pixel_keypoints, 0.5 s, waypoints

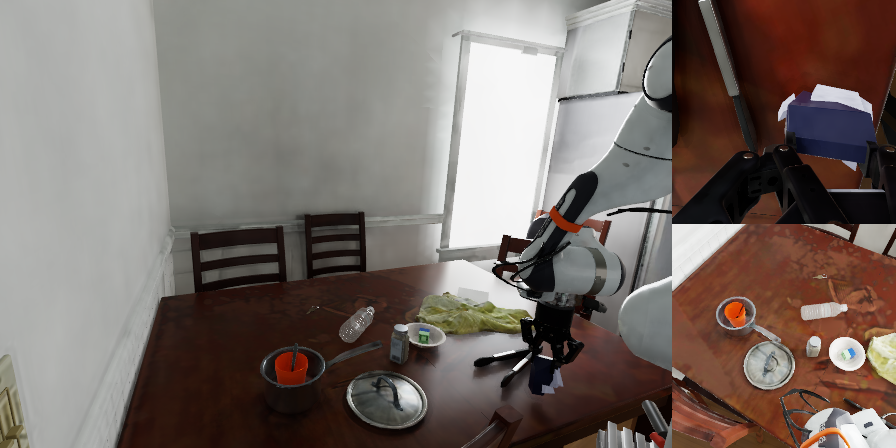R 511 343 832, -4 98 22, 46 21 -86, 45. Camera 601, 3 -97 -22

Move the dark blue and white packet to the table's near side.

R715649503701711484712720524
